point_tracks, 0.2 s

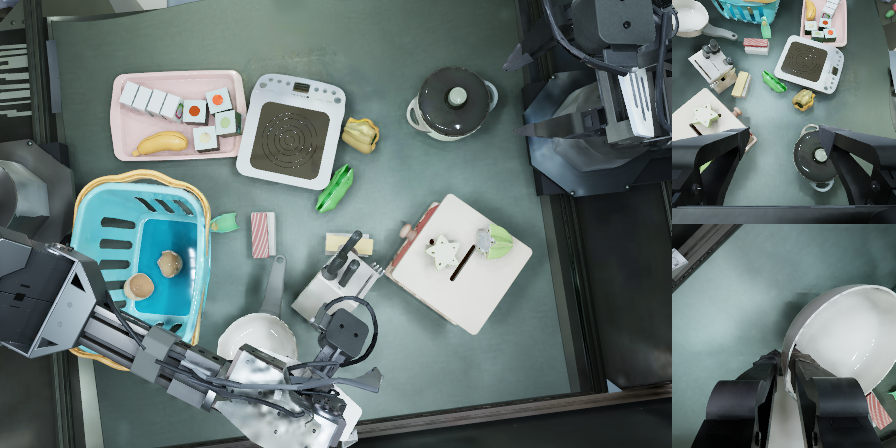R -65 214 645, -19 5 98, -82 -56 -13, 5. L 194 -134 486, -66 15 74, -14 -99 7, 62. Camera 774, 0 -7 -100
0: (299.2, 405.8, 0.528)
1: (296.8, 381.6, 0.647)
2: (282.0, 372.3, 0.644)
10: (653.1, 48.0, 0.397)
11: (513.8, 59.6, 0.489)
12: (527.1, 135.1, 0.483)

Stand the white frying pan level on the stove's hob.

0: (295.0, 366.0, 0.492)
1: (294.0, 342.7, 0.612)
2: (283.0, 332.7, 0.609)
10: (644.7, 50.9, 0.403)
11: (509.7, 60.6, 0.497)
12: (522.6, 136.0, 0.492)
